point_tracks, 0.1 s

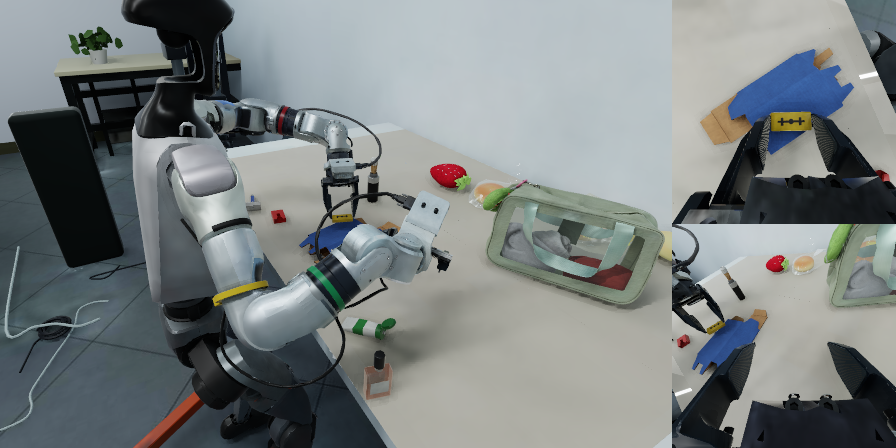R 141 37 679, 34 -7 94, 87 41 -28, 83. L 13 -24 872, 6 100 -6, -99 5 -11, 45. Camera 483, 0 -86 -50
0: (406.7, 255.8, 0.566)
1: (391.5, 233.3, 0.693)
2: (447.4, 259.0, 0.664)
10: (339.1, 158.7, 0.879)
11: (327.4, 213.6, 0.868)
12: (356.8, 212.3, 0.875)

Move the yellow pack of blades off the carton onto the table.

0: (404.4, 236.3, 0.588)
1: (393.2, 227.0, 0.718)
2: (445.9, 253.5, 0.680)
10: (332.0, 153.3, 0.907)
11: (334.0, 205.9, 0.897)
12: (342.6, 205.1, 0.901)
